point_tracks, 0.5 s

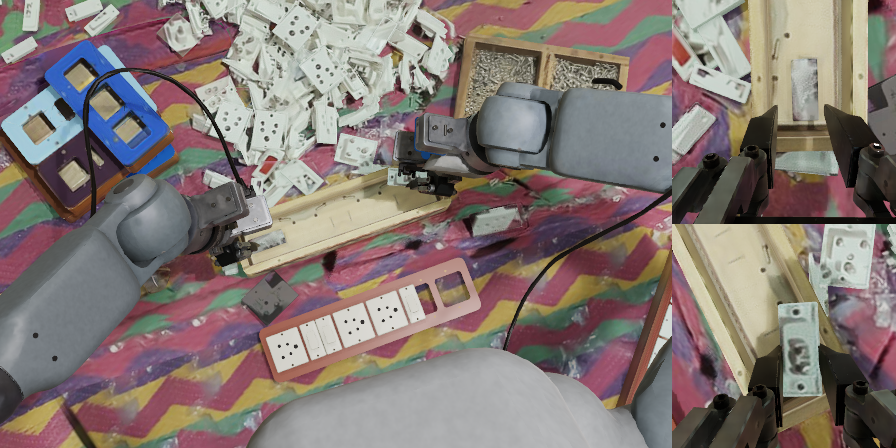R 107 -66 1421, -34 15 93, 7 -98 19, 23. L -119 16 1408, 32 7 94, 32 93 -18, 31. Camera 1450, 0 -19 -98
0: (449.0, 159.5, 1.310)
1: (410.2, 192.3, 1.417)
2: (412.0, 162.8, 1.426)
10: (214.6, 230.3, 1.295)
11: (257.4, 252.3, 1.404)
12: (246.4, 218.9, 1.413)

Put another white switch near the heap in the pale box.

0: (445.7, 172.5, 1.349)
1: (409.3, 198.2, 1.458)
2: (408.9, 184.9, 1.462)
10: (185.7, 227.7, 1.294)
11: (231.3, 252.9, 1.401)
12: (220.5, 215.3, 1.411)
